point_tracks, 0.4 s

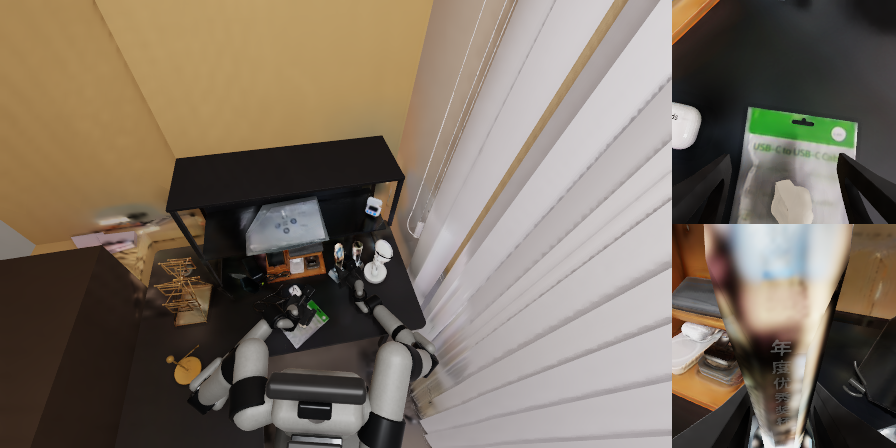R 14 180 1273, -56 -54 63, 83 -43 37, 35. L -113 337 1156, 35 12 93, 79 49 -36, 67. Camera 1199, 2 -63 -78
0: (355.5, 282.6, 1.197)
1: (334.2, 267.5, 1.262)
2: (344.3, 261.6, 1.283)
10: (293.6, 312.2, 1.045)
11: (316.4, 313.8, 1.141)
12: (300.1, 300.9, 1.172)

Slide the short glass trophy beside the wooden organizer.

0: (363.6, 290.0, 1.155)
1: (344.4, 271.7, 1.225)
2: (348.2, 269.5, 1.233)
10: (303.4, 308.1, 1.069)
11: (326.8, 304.4, 1.164)
12: (309.6, 292.4, 1.193)
